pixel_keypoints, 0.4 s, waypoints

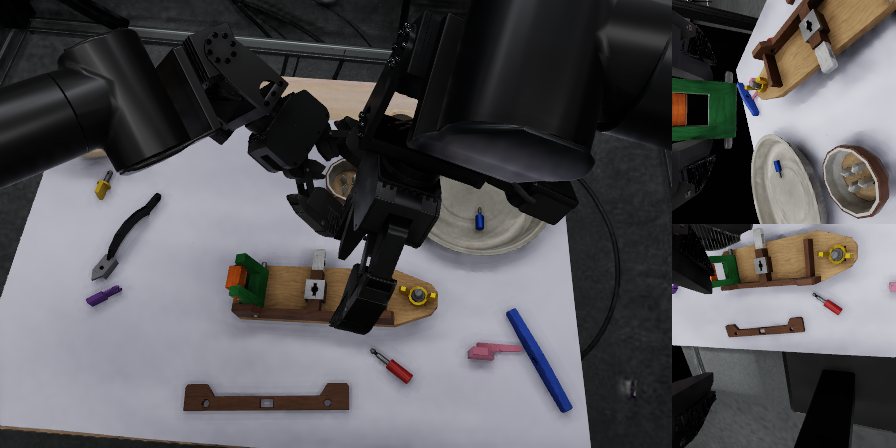R 2 66 526, -33 68 66, -5 69 -73, 76. L 44 -21 642, 71 58 40, 49 -82 30, 55. Camera 759, 0 -41 -91

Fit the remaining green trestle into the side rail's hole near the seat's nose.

R576448515529536508491612509 L463377500543456491530491510
